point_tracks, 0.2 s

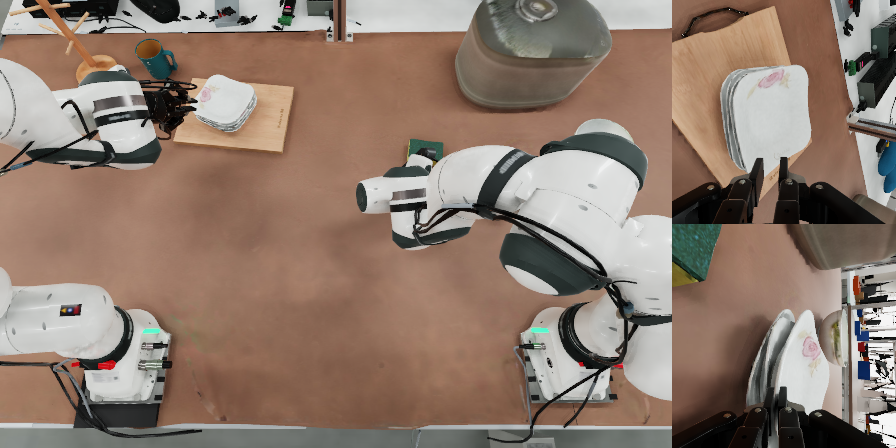R 365 -110 1082, 88 -14 46, 38 -38 -84, 7. L -375 -309 1035, 43 -31 85, 33 -82 -47, 18. Camera 1032, -1 -36 -93
0: (437.0, 188.1, 1.027)
1: (467.3, 185.9, 1.094)
2: (474.0, 181.2, 1.071)
10: (153.6, 107.5, 0.933)
11: (192.6, 97.6, 1.026)
12: (190.2, 111.6, 1.044)

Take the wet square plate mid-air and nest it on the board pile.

0: (436.9, 187.5, 1.024)
1: (468.4, 184.6, 1.087)
2: (473.4, 181.1, 1.070)
10: (153.7, 107.6, 0.933)
11: (192.7, 97.6, 1.026)
12: (190.3, 111.8, 1.044)
